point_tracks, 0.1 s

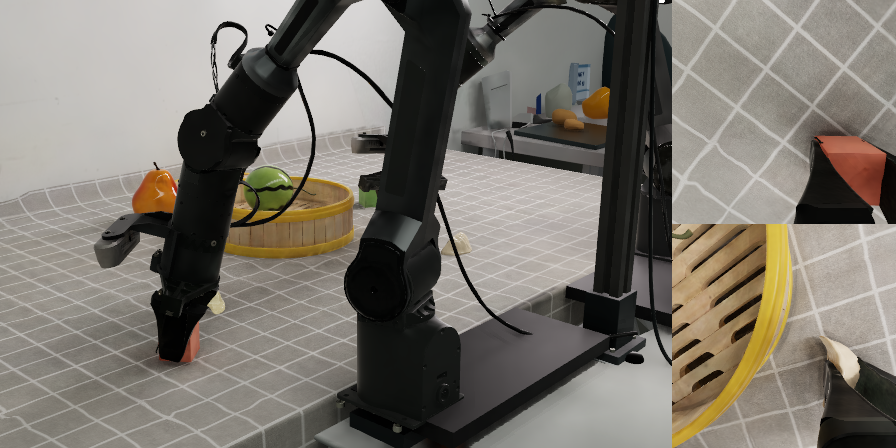R 85 -1 1356, -20 88 43, 87 -4 49, 16. L -168 122 934, -24 92 30, 9 -29 95, 29. Camera 401, 0 -96 -28
0: (411.0, 151.0, 1.304)
1: (382.2, 224.0, 1.347)
2: (402.4, 222.9, 1.365)
10: (197.5, 235.2, 0.898)
11: (180.8, 331.5, 0.957)
12: (168.5, 350.5, 0.910)

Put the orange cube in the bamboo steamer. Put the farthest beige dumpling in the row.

0: (409.8, 128.8, 1.293)
1: (384.8, 202.8, 1.339)
2: (396.0, 202.5, 1.349)
10: (198.2, 212.2, 0.892)
11: (179.2, 315.9, 0.938)
12: (174.1, 323.3, 0.918)
